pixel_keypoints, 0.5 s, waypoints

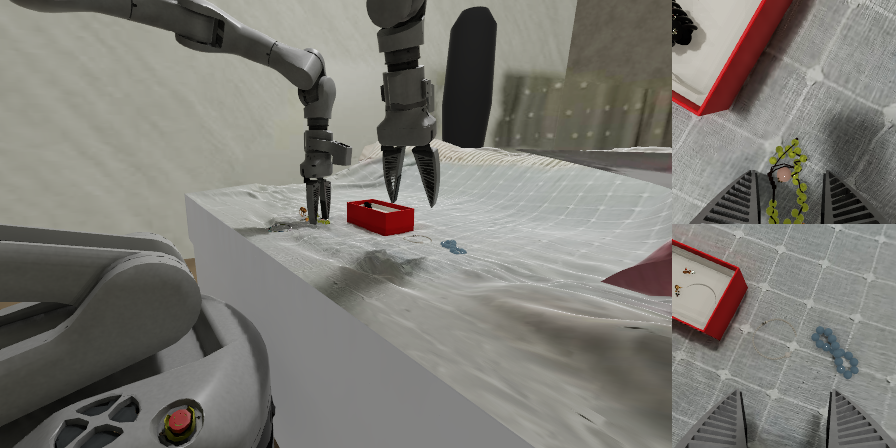R 154 -54 656, 17 87 46, 81 14 -57, 73. L -47 -20 927, 0 97 24, -50 20 -84, 53. Camera 221, 0 -97 -24

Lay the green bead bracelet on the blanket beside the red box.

R572372500554457503600464498 L483426501475493498490486505
